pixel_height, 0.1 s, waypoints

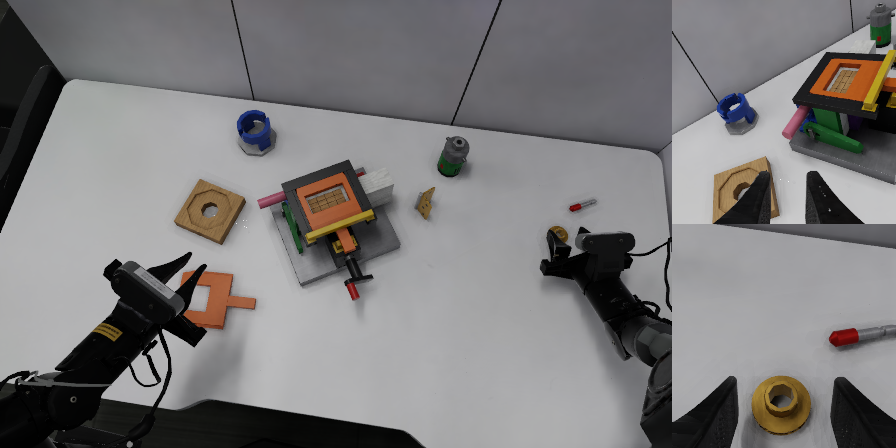R 405 838 324, -8 50 86, 100 1 9, 48. L -195 657 210, 43 43 80, 77 29 -57, 18. Camera 870, 0 92 38, 100 0 0

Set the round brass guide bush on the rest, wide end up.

R562234022499499501499 L191268212499500500499
